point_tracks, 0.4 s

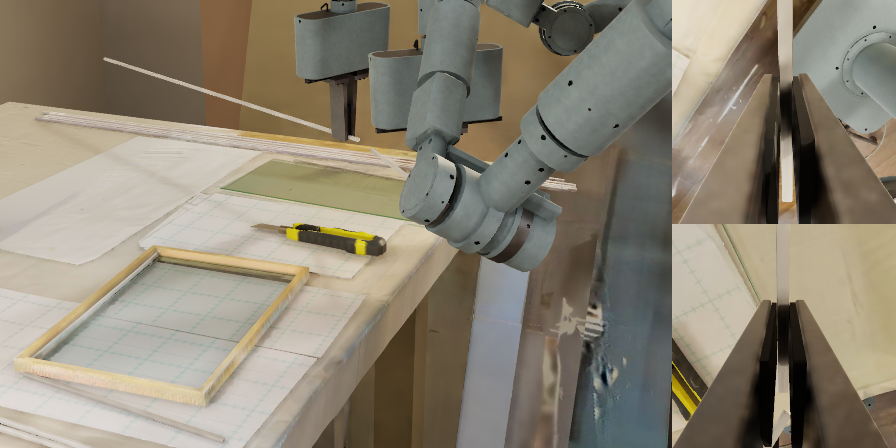R 10 -137 1522, 0 92 39, 74 -26 62, 5. L 121 -37 1262, 3 94 33, 96 -12 26, 4. Camera 573, 0 -92 -38
0: (343.4, 48.4, 1.475)
1: (336.9, 131.6, 1.514)
2: (349.4, 128.1, 1.529)
10: (436.4, 95.8, 1.222)
11: (445.8, 192.5, 1.265)
12: (426.9, 194.8, 1.259)

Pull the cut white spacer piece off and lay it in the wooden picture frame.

0: (343.4, 48.4, 1.475)
1: (338.1, 131.2, 1.515)
2: (348.2, 128.4, 1.528)
10: (362.7, 127.5, 1.194)
11: (375.0, 226.4, 1.233)
12: (358.1, 227.6, 1.231)
